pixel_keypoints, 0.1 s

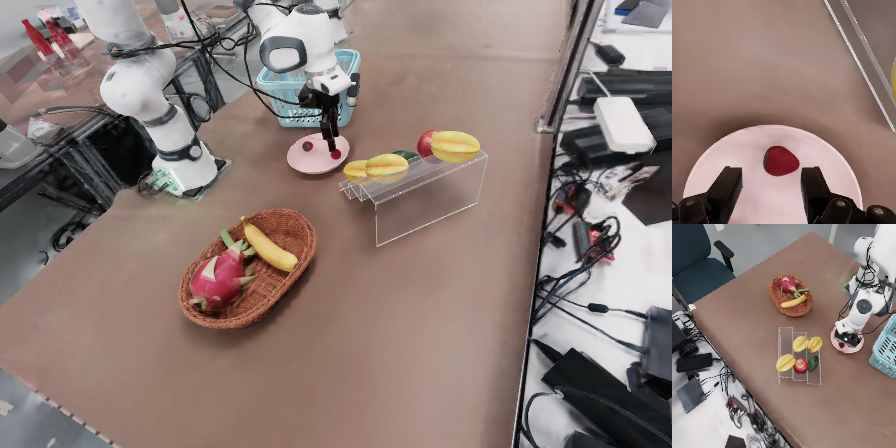R -5 -248 1095, 15 66 73, -13 75 -65, 49. Camera 706, -15 -67 -73

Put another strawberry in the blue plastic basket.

R492325501500367503496390498
